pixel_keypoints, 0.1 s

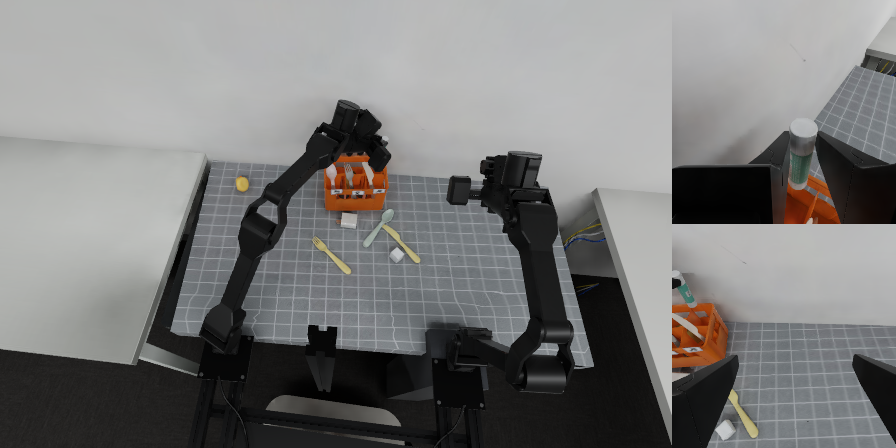R 343 -94 832, 3 -36 93, 100 5 -1, 86. L 132 -238 1011, 75 -17 64, 52 75 -40, 16. Camera 1009, 2 -48 -88

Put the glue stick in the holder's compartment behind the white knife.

R664463500620440500667443500 L515384511547386512542377508
